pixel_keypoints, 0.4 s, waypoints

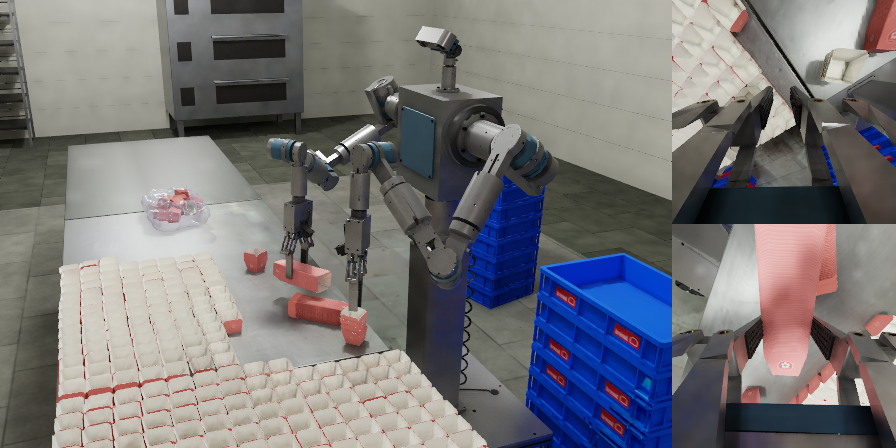R -115 141 1970, -4 96 29, -60 21 -77, 55. L 46 191 1628, -3 97 23, 30 -21 93, 23. Camera 906, 0 -94 -34

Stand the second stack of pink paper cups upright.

R474511523473572499453566514 L521546500522612502516623498
